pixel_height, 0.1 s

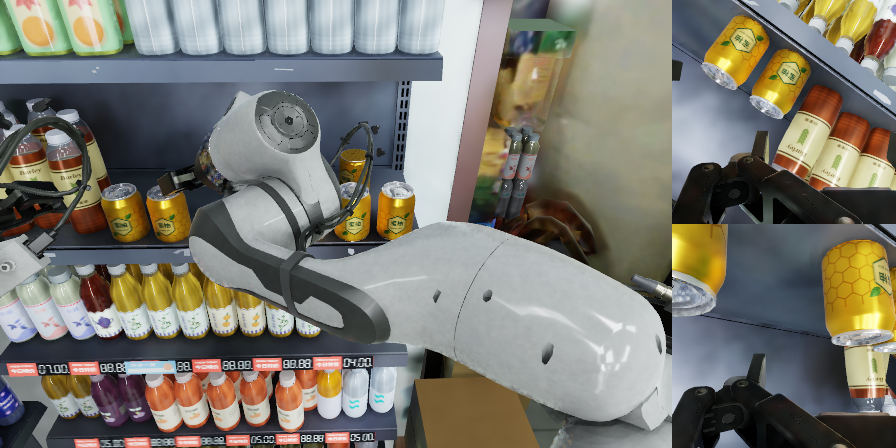R -230 351 637, -53 55 64, -78 -3 -62, 88. L -405 332 475, -1 57 82, -82 46 -33, 89. Camera 474, 0 57 82, 100 0 0

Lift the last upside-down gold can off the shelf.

R223180126504493506501 L035226142
